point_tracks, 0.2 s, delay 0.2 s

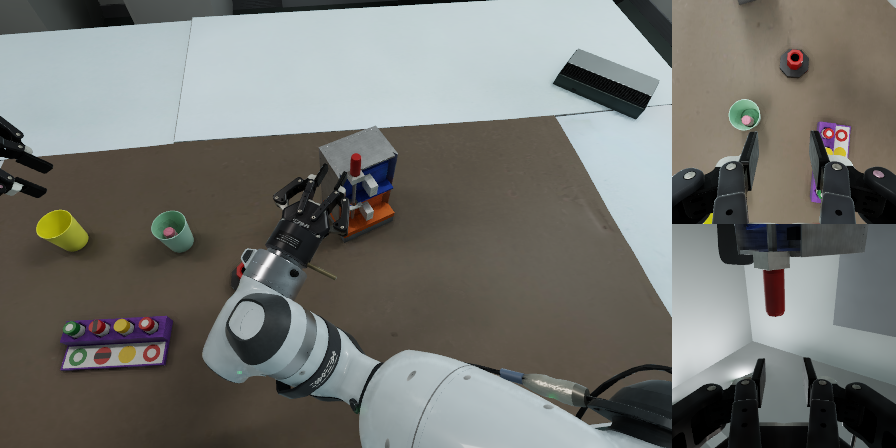R -5 -83 637, 46 -83 32, -89 -41 22, 34. L -419 -64 526, 49 37 79, 18 85 -50, 42. Camera 810, 0 -51 -86
0: (298.7, 234.6, 0.599)
1: (347.4, 181.4, 0.631)
2: (319.1, 169.4, 0.643)
10: (-78.7, 129.7, 0.431)
11: (32.9, 195.9, 0.510)
12: (42.7, 161.4, 0.541)

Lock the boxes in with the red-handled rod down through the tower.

0: (298.8, 237.0, 0.597)
1: (349.2, 185.4, 0.631)
2: (321.6, 173.1, 0.644)
10: (-78.7, 129.8, 0.431)
11: (32.9, 195.9, 0.510)
12: (42.7, 161.6, 0.541)
